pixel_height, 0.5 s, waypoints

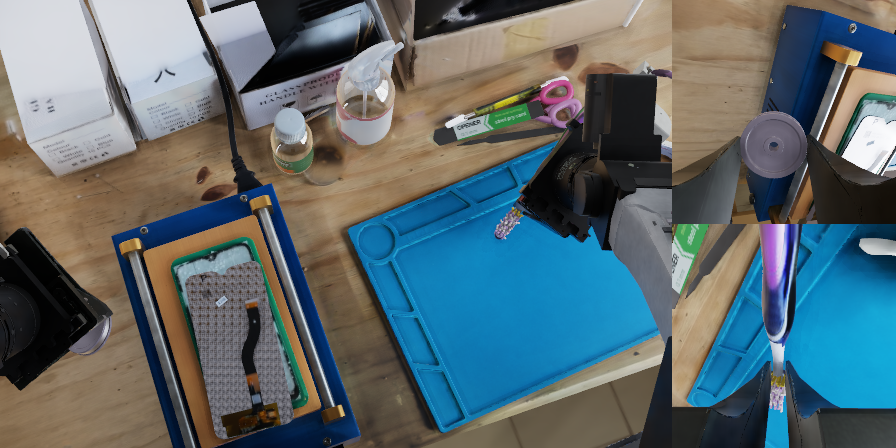R 205 910 307, -8 91 41, 78 32 -54, 10. L -232 803 155, 9 90 43, 76 -34 55, 47. Camera 952, 0 96 30, 100 0 0

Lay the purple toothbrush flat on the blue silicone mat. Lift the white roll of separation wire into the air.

R563271052502462500490 L142289184492502463489
